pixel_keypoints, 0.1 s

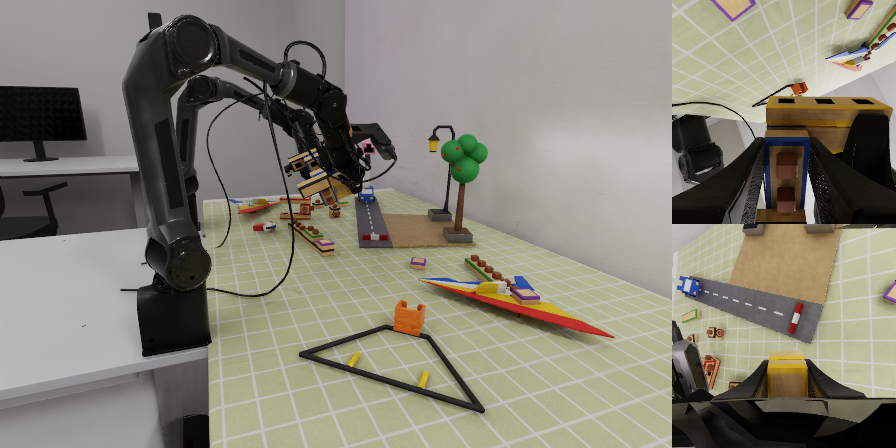R 40 -92 831, 27 57 78, 30 72 -63, 31. L -33 -100 846, 28 73 -62, 92 -39 -4, 31. Camera 319, 1 -96 -28

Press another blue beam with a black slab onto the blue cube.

R501367506514418499517427524 L472396488487443486478448485
